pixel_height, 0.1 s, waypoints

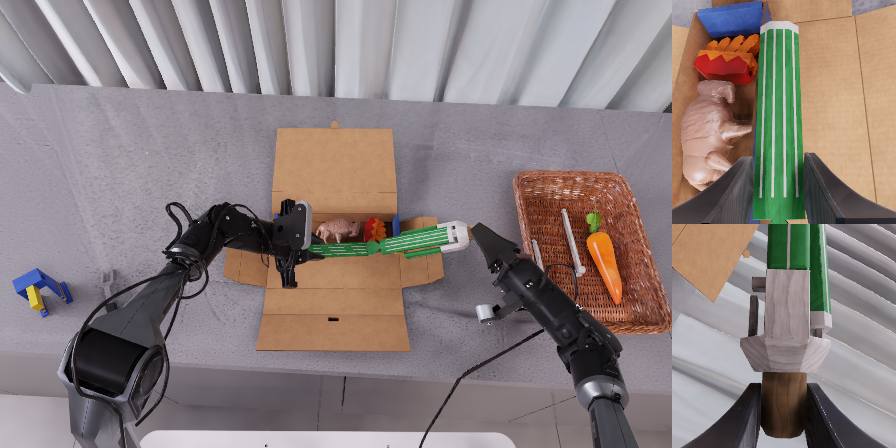R 229 654 351, -54 4 84, -39 -90 -21, 22. L -33 789 389, 68 71 17, 5 19 -98, 25. Camera 854, 0 87 49, 100 0 0

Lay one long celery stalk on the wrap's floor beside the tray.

R479233204502498502478 L318255063497506501491
